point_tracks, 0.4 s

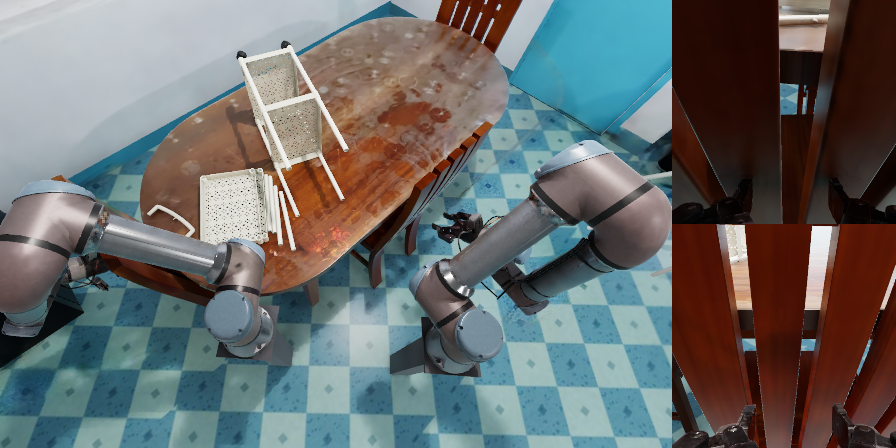R 394 -12 1212, -60 -33 73, 73 -60 33, 64. L -734 108 1187, 60 -20 77, 66 67 -34, 63. Camera 1021, 2 -46 -89
0: (468.2, 231.8, 1.124)
1: (432.8, 227.5, 1.198)
2: (446.5, 214.5, 1.226)
10: (101.1, 262.5, 1.095)
11: (144.0, 260.9, 1.173)
12: (133.9, 245.3, 1.202)

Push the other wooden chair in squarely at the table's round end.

0: (468.2, 231.8, 1.124)
1: (432.8, 227.5, 1.198)
2: (446.5, 214.5, 1.225)
10: (104.1, 261.2, 1.099)
11: (146.6, 259.6, 1.178)
12: (136.5, 244.1, 1.206)
